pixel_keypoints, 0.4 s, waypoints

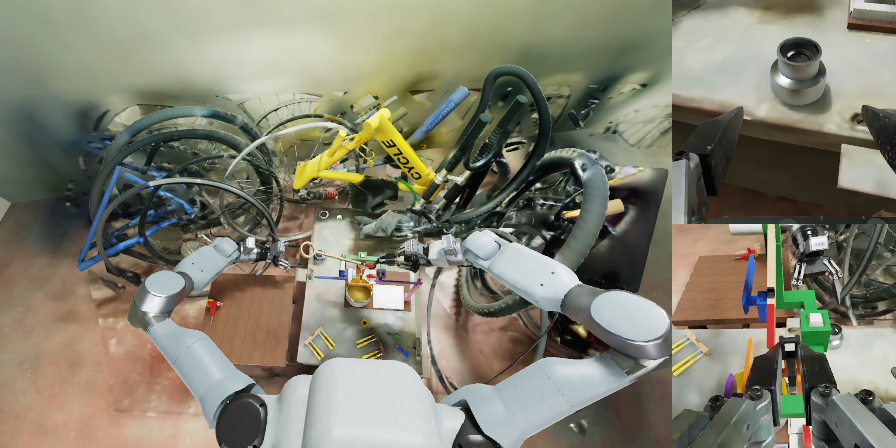R 140 115 973, -87 16 47, 6 -90 42, 12. L -134 124 1218, 87 10 49, 16 88 -45, 75. Camera 1187, -1 -46 -89

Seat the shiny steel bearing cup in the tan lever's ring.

R581550523543564518543554512 L437546500467567498465530502
